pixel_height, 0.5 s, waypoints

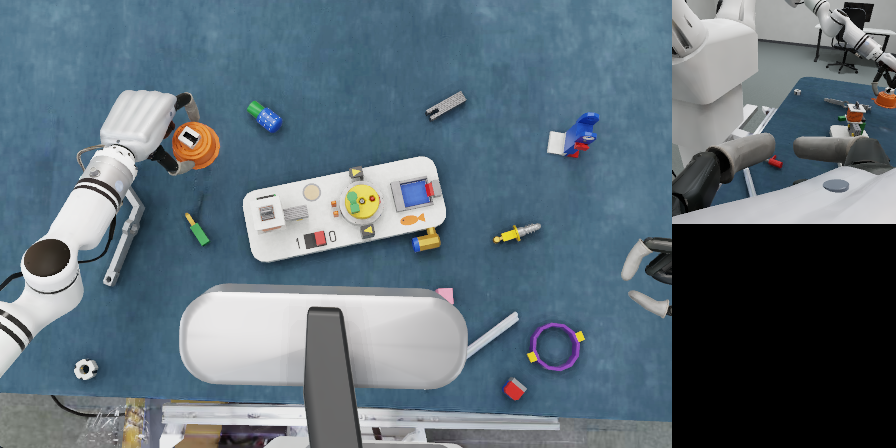R 347 831 55, -96 10 -25, -26 -6 96, 13, tips 0 97 119, -16 110 148, -14 79 81, -30 80 71, -46 83 61. L -213 991 276, 58 81 -4, 7 0 100, 58, tips 3 80 135, 19 133 150, 18 80 82, 34 81 71, 54 79 71. Camera 1120, 0 99 15, 100 0 0

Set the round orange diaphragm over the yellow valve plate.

R630286289500500500504t500500500i500500500l500500500 L241150168500528500455t500500500i500500500
